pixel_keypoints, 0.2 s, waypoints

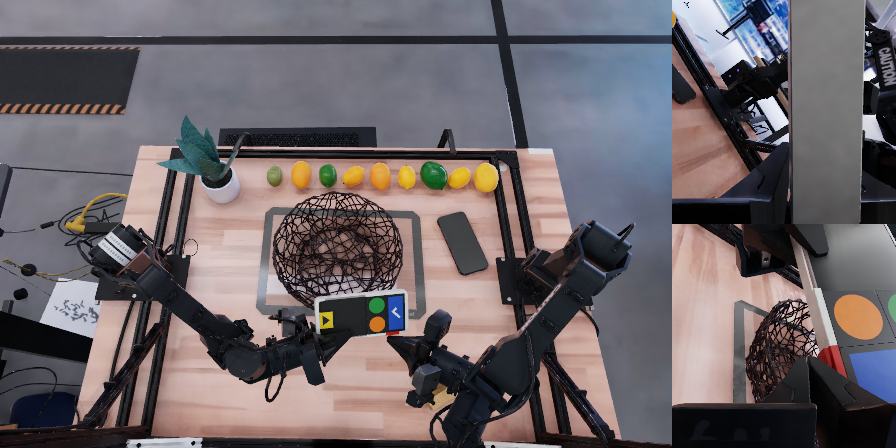R 109 221 786, -80 -30 52, 16 -94 -29, 0. L 18 204 772, 94 -31 12, 17 14 -97, 13. Camera 1038, 0 -41 -91

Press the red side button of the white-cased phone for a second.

R617714500556676499558662499 L448697500510667508509660492
